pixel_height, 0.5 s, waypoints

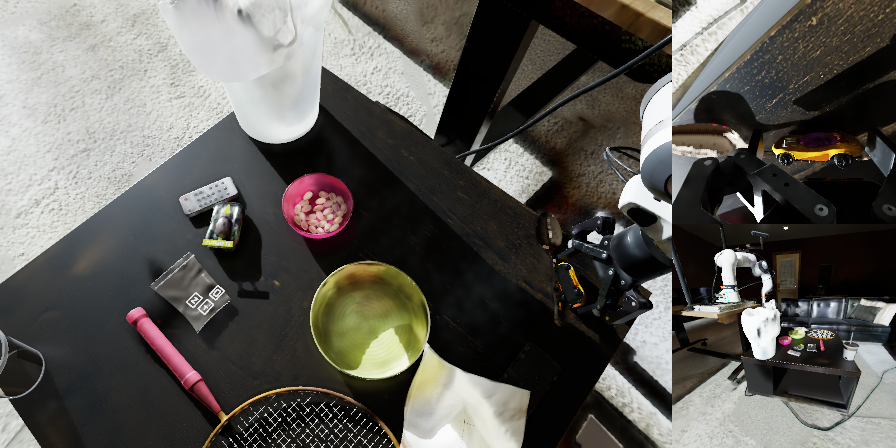R 385 671 229, -29 96 -3, 11 1 -99, 89. Camera 682, 0 89 45, 100 0 0

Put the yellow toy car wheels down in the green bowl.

R570285008500500500500
